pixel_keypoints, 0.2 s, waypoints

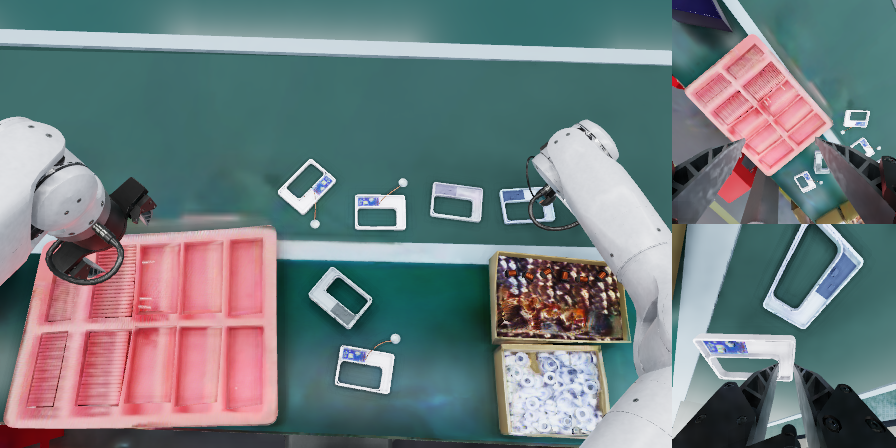R 429 -77 1102, 35 5 94, -58 -77 26, 15. L -286 33 834, 0 32 95, 63 -73 25, 82. Camera 1084, 0 -32 -95

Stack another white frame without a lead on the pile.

R669422508678438510669427506 L259492500319493501264580499
